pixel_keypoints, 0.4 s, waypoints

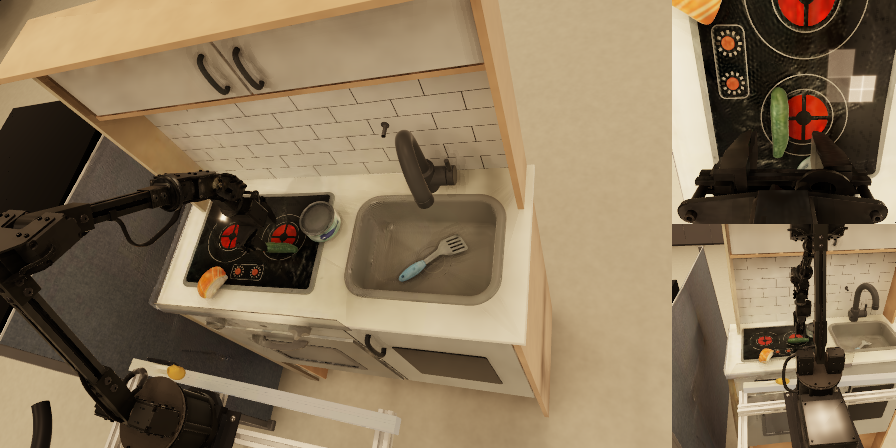R -121 14 848, 39 44 81, 21 -90 39, 42. Camera 767, -40 -46 -80

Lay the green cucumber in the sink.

R390468512425546508435493512
